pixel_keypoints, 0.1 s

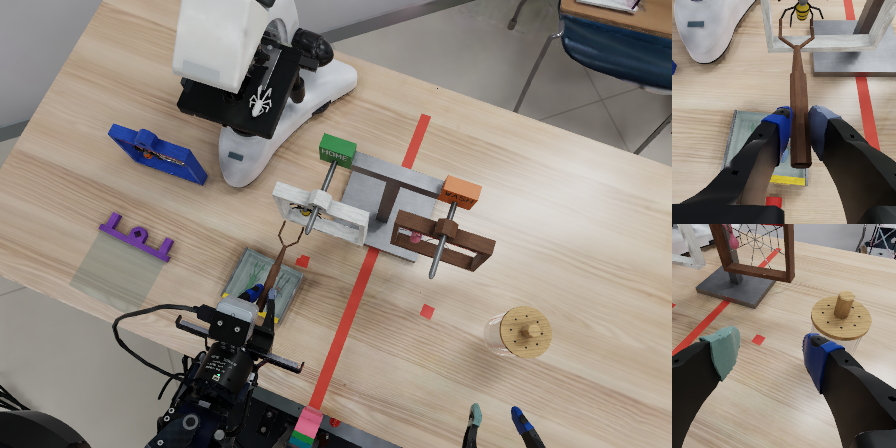R 194 230 610, -4 -86 50, 100 -3 2, 42. L -94 90 670, 31 -69 65, 94 34 -9, 11. Camera 820, 0 -26 -96

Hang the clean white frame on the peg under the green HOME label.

R679903500635782500681780500 L363719551412609544399602542
